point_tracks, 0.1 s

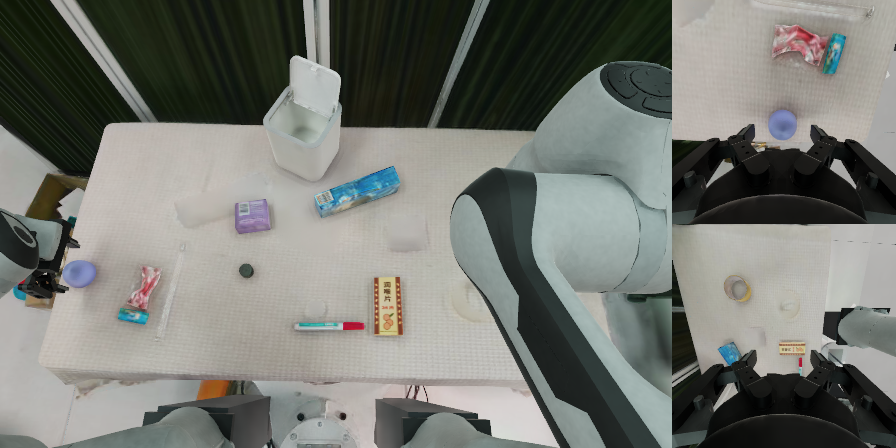R 224 27 585, -2 39 92, -2 92 -39, 85. L -557 90 802, -1 37 93, -1 93 -37, 85. Camera 853, 2 -38 -93
0: (520.2, 207.7, 0.474)
1: (479.4, 210.4, 0.605)
2: (488.7, 275.3, 0.564)
10: (25.9, 249.3, 0.690)
11: (61.9, 292.1, 0.783)
12: (75.1, 243.1, 0.821)

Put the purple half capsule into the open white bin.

10: (30.1, 252.7, 0.712)
11: (63.9, 294.5, 0.803)
12: (77.4, 246.9, 0.843)
